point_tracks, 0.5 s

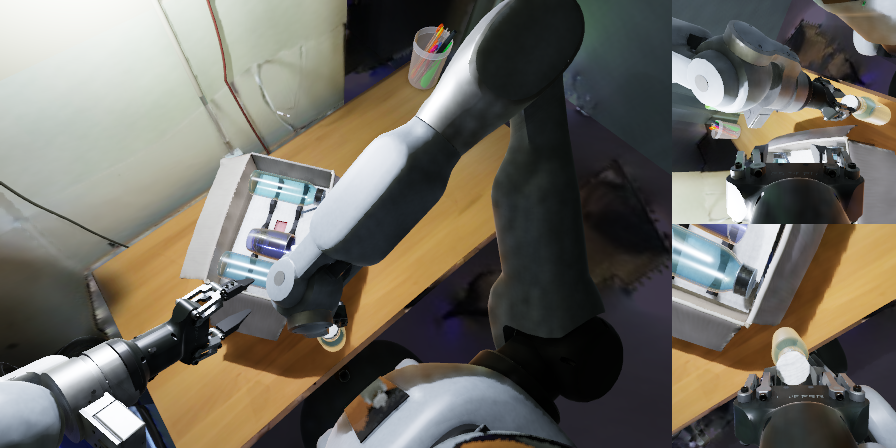R -18 213 722, 9 45 89, 99 -17 -2, 44. L -134 112 528, 54 -26 80, -19 89 41, 57. Camera 963, 0 -39 -92
0: (319.7, 314.0, 0.615)
1: (312.4, 329.0, 0.723)
2: (342.6, 324.0, 0.722)
10: (175.4, 339.4, 0.432)
11: (245.5, 317.9, 0.544)
12: (249.8, 277.1, 0.512)

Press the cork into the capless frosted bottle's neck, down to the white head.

0: (331.2, 322.3, 0.615)
1: (326.9, 330.2, 0.725)
2: (336.4, 328.6, 0.727)
10: (175.5, 339.2, 0.432)
11: (245.6, 317.8, 0.543)
12: (249.9, 276.9, 0.512)
